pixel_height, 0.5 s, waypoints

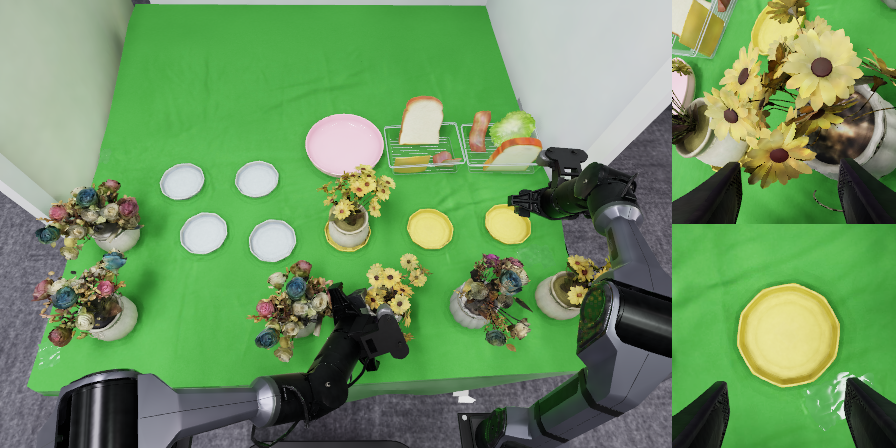R 417 712 419, 0 93 37, 100 2 -7, 60. L 63 709 213, 37 58 73, 41 60 -69, 50. Camera 855, 1 88 47, 100 -1 0

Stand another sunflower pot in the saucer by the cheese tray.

R554229184512526509499 L371302145499501498501
